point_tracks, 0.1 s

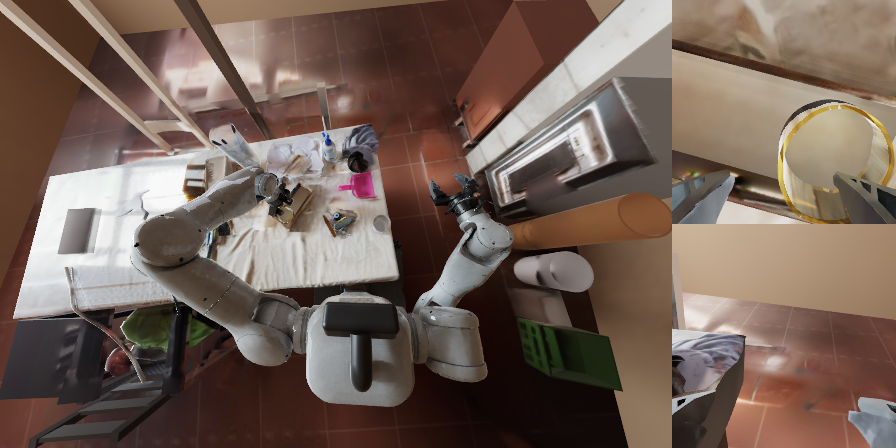R 386 -158 670, -19 -84 51, 97 -25 -5, 79. L -235 -83 868, 9 22 97, -33 93 -18, 55. Camera 870, -9 -22 -97
0: (462.2, 206.2, 0.609)
1: (430.5, 183.2, 0.672)
2: (458.1, 176.0, 0.667)
10: (274.4, 196.6, 0.751)
11: (281.9, 213.4, 0.861)
12: (288.2, 198.7, 0.874)

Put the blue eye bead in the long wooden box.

10: (277.5, 195.7, 0.749)
11: (284.1, 212.6, 0.859)
12: (290.9, 198.0, 0.872)
